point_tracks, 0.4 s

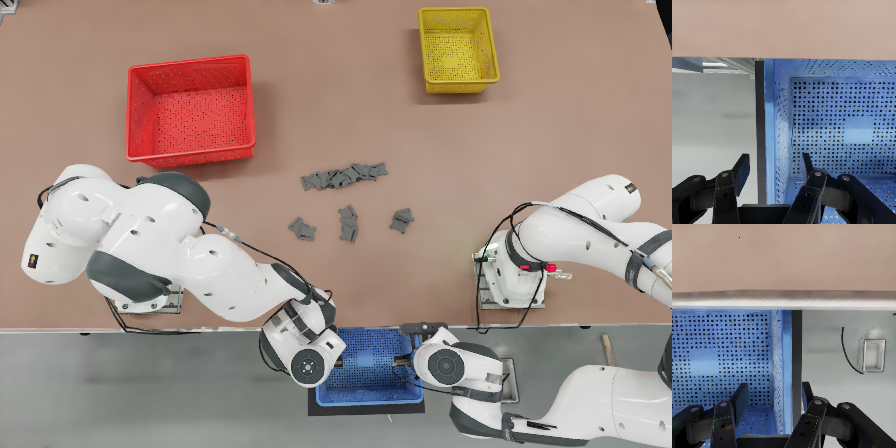R 228 388 1111, 1 29 96, 100 -3 0, 56. L -49 400 1114, 2 32 95, 100 -5 -1, 56. Camera 1128, 0 -30 -95
0: (424.3, 361.2, 0.996)
1: (402.3, 359.6, 1.111)
2: (428.8, 358.6, 1.111)
10: (316.2, 363.9, 1.001)
11: (332.2, 362.4, 1.114)
12: (306.0, 363.6, 1.115)

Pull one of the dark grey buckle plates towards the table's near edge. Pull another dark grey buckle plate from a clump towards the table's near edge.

0: (437.1, 353.8, 0.903)
1: (411.7, 351.9, 1.019)
2: (440.7, 351.2, 1.018)
10: (312.2, 356.2, 0.903)
11: (330.1, 355.0, 1.017)
12: (301.2, 356.0, 1.018)
